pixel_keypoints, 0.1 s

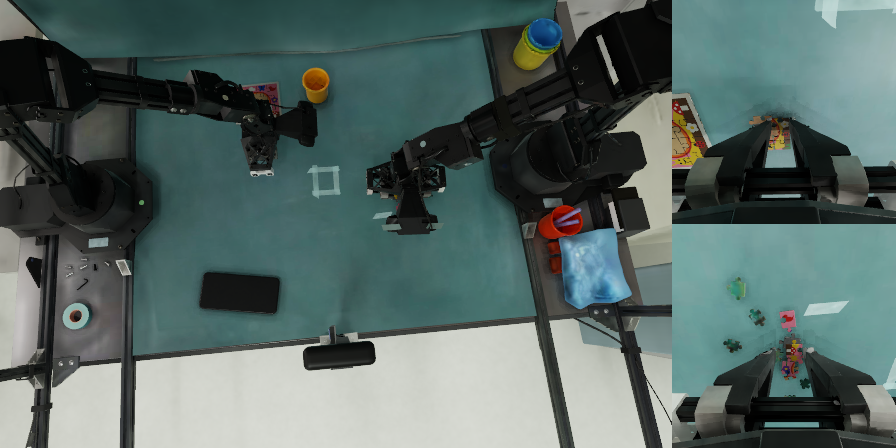R 137 -71 869, 2 21 98, -100 3 1, 27. L -153 -158 901, 1 22 97, 6 97 -22, 17. Camera 861, -1 -21 -98

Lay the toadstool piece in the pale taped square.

R570421498573449499549450498 L421358500432404501431385499
